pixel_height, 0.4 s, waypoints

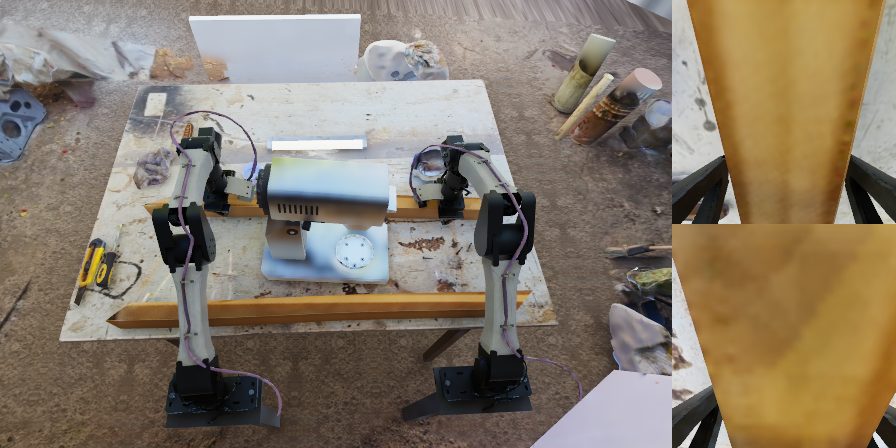R 320 949 586, 2 100 -3, 2 3 100, 76. L -314 931 602, 1 100 4, -2 4 -100, 75. Camera 976, 0 87 49, 100 -1 0

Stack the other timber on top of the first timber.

R444207039505500500488 L226202042499500501489
